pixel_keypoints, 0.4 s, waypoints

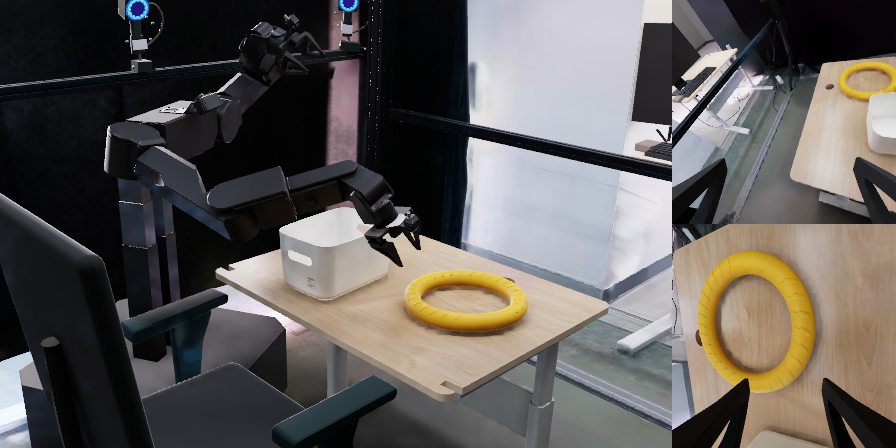R 155 65 1688, 51 79 34, -70 61 -37, 55. L -64 -447 2160, 86 48 -16, -45 58 -68, 99. Camera 804, 0 -94 -34

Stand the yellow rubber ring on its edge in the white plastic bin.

R542519509581562512552599518 L441232500468273501486247499
